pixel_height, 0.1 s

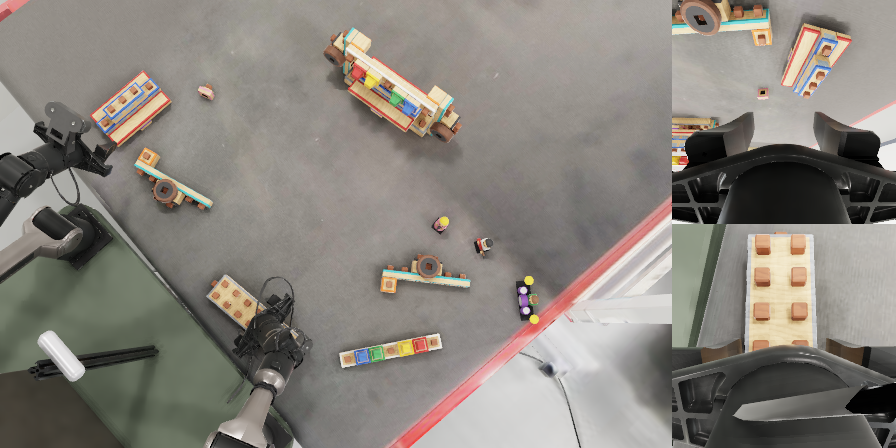R -173 1472 3, -38 86 32, 64 0 77, 80. L -472 1283 354, 32 79 52, -84 -1 54, 65. Camera 1498, 0 99 14, 100 0 0

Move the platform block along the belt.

R256317024500500501501 L096138215500500500501
